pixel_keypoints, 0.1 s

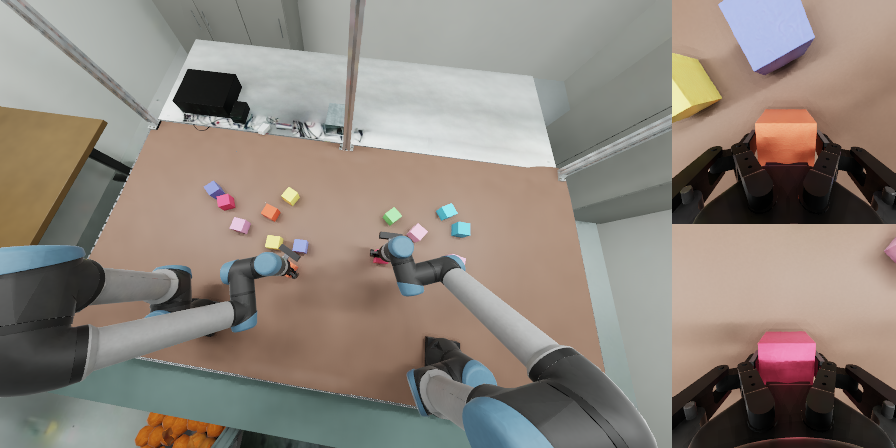R 216 152 909, 0 27 96, 99 12 -3, 58. L -224 206 896, -1 27 96, 82 55 -15, 68. Camera 959, 0 -27 -96

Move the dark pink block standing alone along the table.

R552543501534546502556550501 L445564500457570504449562497
